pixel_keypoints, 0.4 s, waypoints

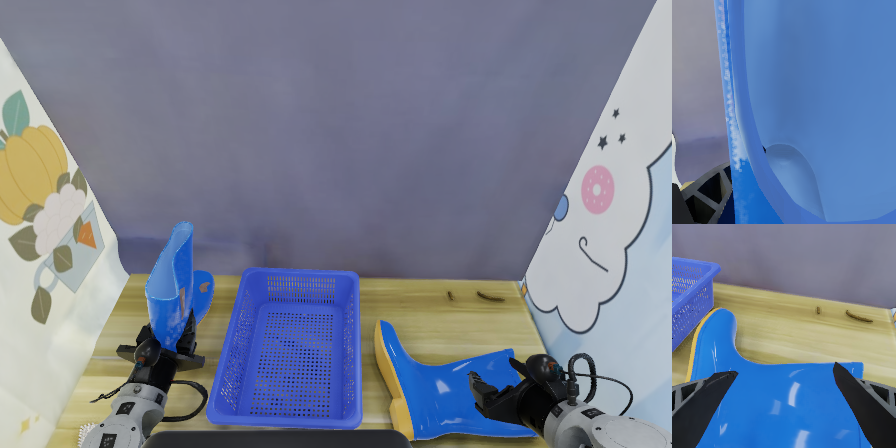R 267 246 669, -21 -9 97, 97 -14 19, 82. L -304 170 768, 6 -66 74, 99 14 5, 42. Camera 785, 3 -75 -67

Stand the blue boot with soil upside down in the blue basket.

L328699460358616469348610464
